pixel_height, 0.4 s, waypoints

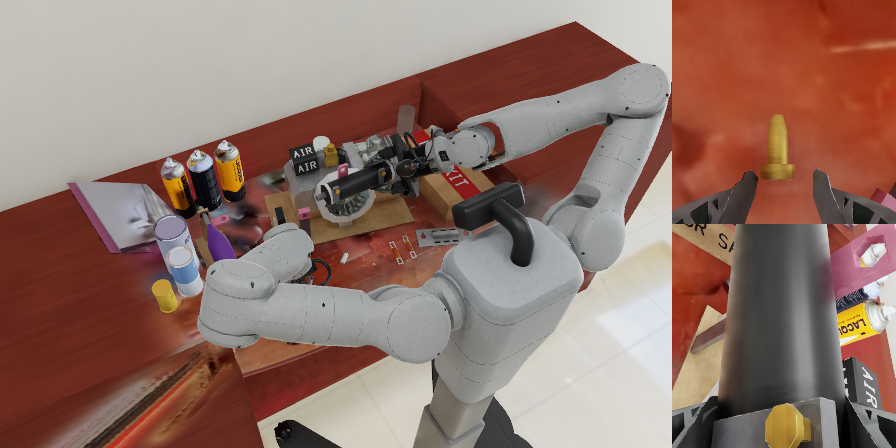R 74 912 919, -82 54 18, -34 -71 62, 48. L -131 1153 769, -11 96 26, 92 0 40, 31. Camera 1178, 0 76 65, 100 0 0

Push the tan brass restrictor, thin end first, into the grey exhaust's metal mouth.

R369178265500500500457 L284291017500500500469
